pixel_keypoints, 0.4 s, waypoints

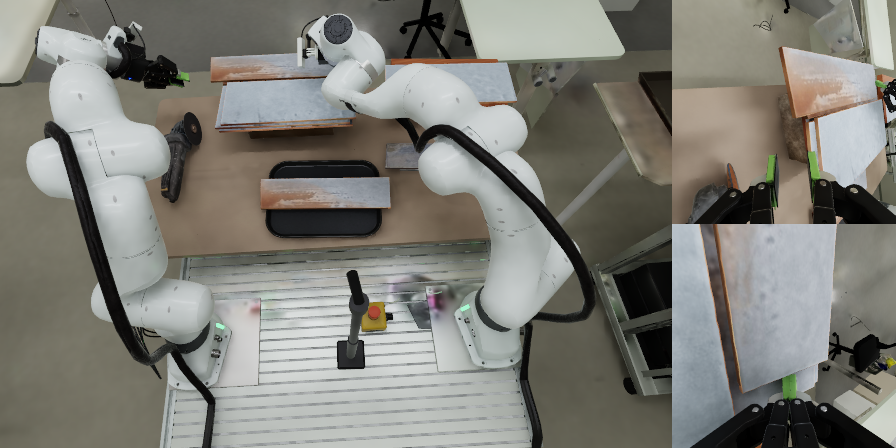R 5 -510 1249, 0 -17 98, -3 -98 -17, 0. L -461 -431 1175, 71 0 70, 67 -27 -69, 32. Camera 1069, -2 -42 -91

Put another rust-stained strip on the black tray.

R498247501499265500498259501 L311272552355271525353285525
